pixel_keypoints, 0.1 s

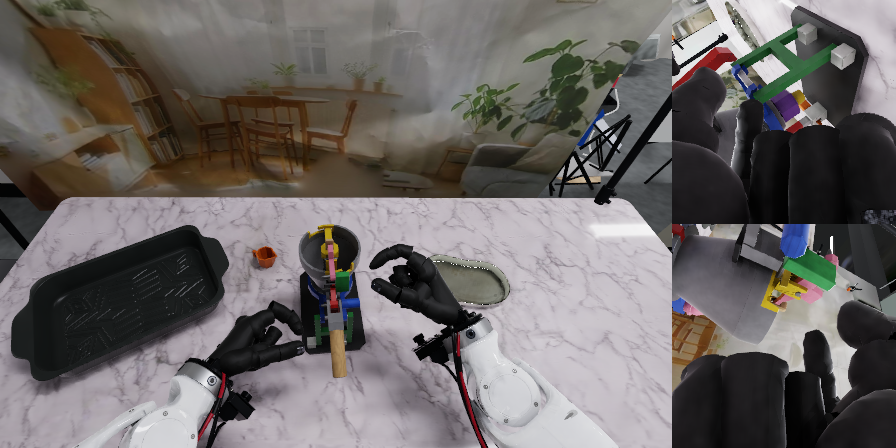R 63 75 559, -92 -24 -31, 5 71 -70, 19, tips -14 -134 184, 0 -163 191, -24 -135 99, -2 -129 88, 10 -129 84. L -60 188 603, 99 -6 9, -10 -44 89, 19, tips -11 142 196, 0 163 185, -23 135 90, -9 132 79, 7 126 76. Camera 705, 1 -68 -73

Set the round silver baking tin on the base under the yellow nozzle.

R620581511552556528556590527t500500500i500500500r500500500 L391678500464654503464684496t500501500i500499500
